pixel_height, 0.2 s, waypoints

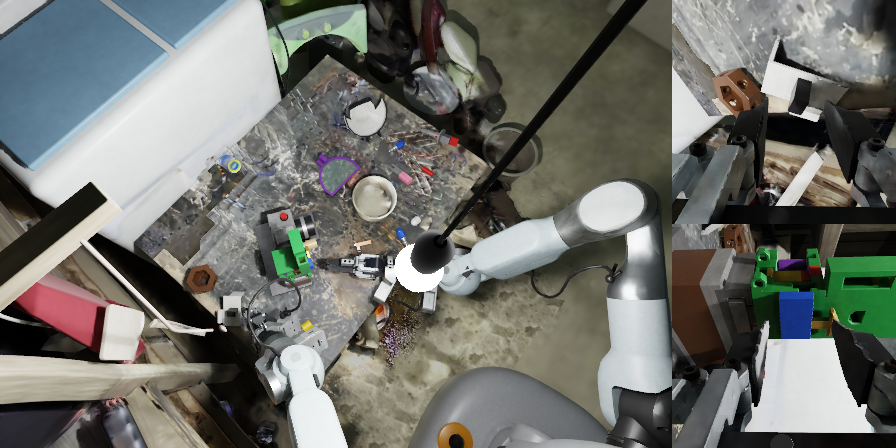R -10 960 232, -100 1 9, -1 -100 3, 39. L -214 1017 120, -51 75 43, 20 59 -79, 35. Camera 1099, 0 94 33, 100 0 0

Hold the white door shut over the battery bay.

R332265139500500500501 L243317078492507510501
